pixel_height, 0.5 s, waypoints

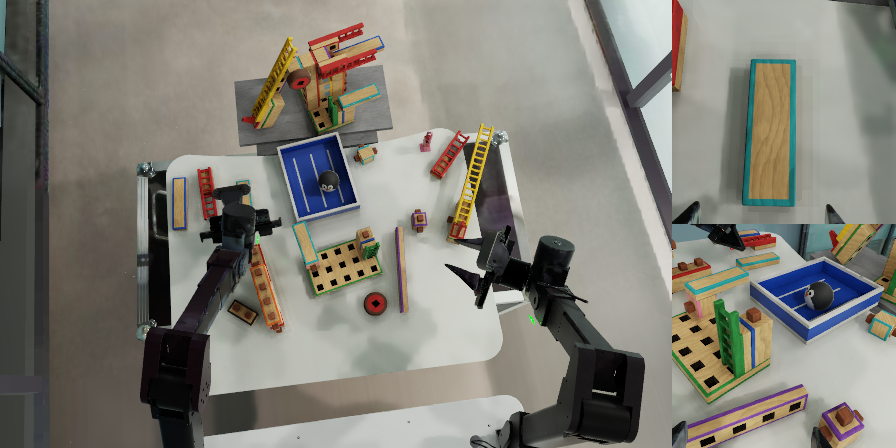R 239 1044 251, -86 30 40, 42 0 91, 53. L -205 1140 362, -10 75 65, 99 0 16, 52. Camera 1200, 0 96 29, 100 0 0

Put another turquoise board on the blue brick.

R455254156500500500501 L246209013501500500501
